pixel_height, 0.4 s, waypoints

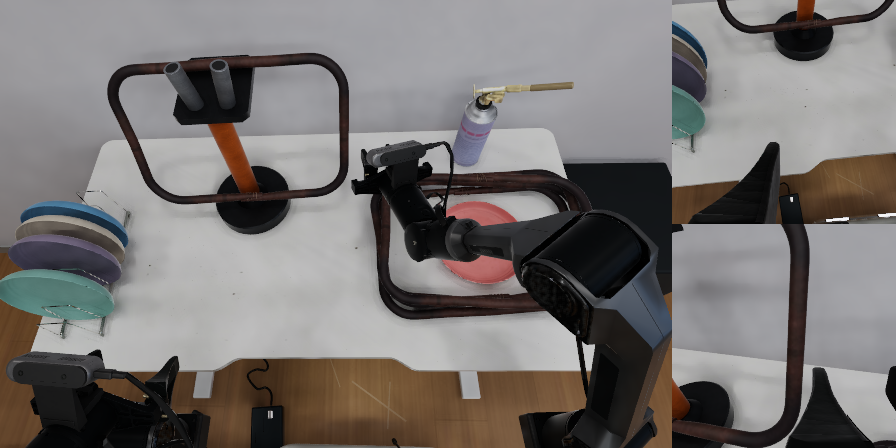R 46 607 465, -32 24 92, 95 10 31, 41. L -291 535 83, 7 66 75, 100 -1 -8, 100. Camera 844, -4 88 47, 100 5 0

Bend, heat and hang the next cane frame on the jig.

R475184210449511468501 L133364309
